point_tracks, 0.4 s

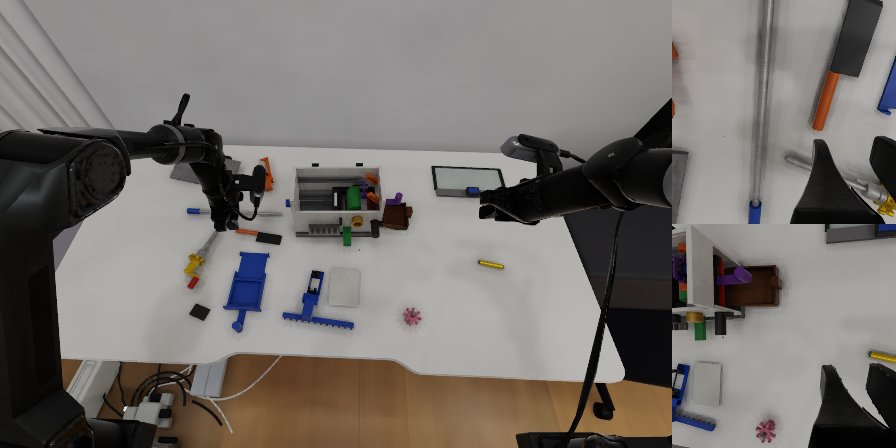R 280 -20 587, -24 17 96, 97 14 22, 24. L -228 -12 740, 1 54 84, 7 84 -54, 33. Camera 684, 0 -54 -84
0: (550.8, 195.8, 0.472)
1: (482.0, 210.8, 0.582)
2: (503.5, 214.4, 0.592)
10: (217.7, 184.1, 0.639)
11: (233.1, 228.6, 0.725)
12: (235.4, 209.0, 0.754)

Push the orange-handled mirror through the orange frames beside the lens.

0: (551.2, 195.7, 0.472)
1: (482.5, 210.7, 0.582)
2: (503.5, 214.2, 0.592)
10: (224.9, 186.6, 0.650)
11: (234.5, 229.3, 0.738)
12: (240.3, 210.2, 0.766)
